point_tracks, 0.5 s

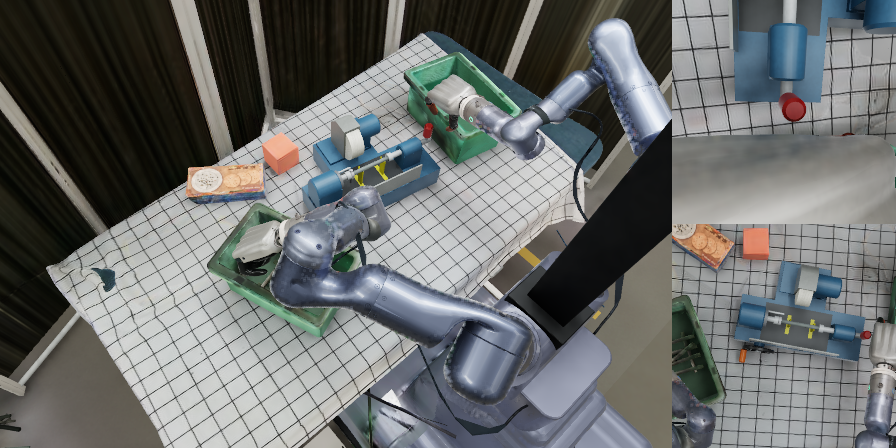R 262 -258 1210, -12 45 88, -52 -79 33, 45, tips -14 89 125, -28 126 145, -27 72 89, -41 85 76, -54 84 63. L -135 85 1029, 19 50 85, -94 -16 30, 30, tips 1 98 114, 18 125 136, 22 85 85, 38 88 75, 62 88 84. Camera 1081, 0 -53 -85
0: (458.9, 84.9, 1.104)
1: (450.2, 128.7, 1.199)
2: (434.6, 109.9, 1.220)
3: (-0.014, 0.089, 0.125)
4: (-0.028, 0.126, 0.145)
5: (-0.027, 0.072, 0.089)
6: (-0.041, 0.085, 0.076)
7: (-0.054, 0.084, 0.063)
10: (252.5, 237.2, 0.927)
11: (260.8, 262.3, 1.036)
12: (282.2, 266.7, 1.021)
13: (0.001, 0.098, 0.114)
14: (0.018, 0.125, 0.136)
15: (0.022, 0.085, 0.085)
16: (0.038, 0.088, 0.075)
17: (0.062, 0.088, 0.084)

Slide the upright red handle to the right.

0: (448.2, 85.0, 1.101)
1: (441.9, 128.6, 1.196)
2: (427.7, 111.0, 1.218)
3: (-0.014, 0.088, 0.126)
10: (261.0, 229.8, 0.948)
11: (271.5, 258.4, 1.053)
12: (289.1, 260.1, 1.041)
13: (0.001, 0.099, 0.112)
14: (0.018, 0.122, 0.136)
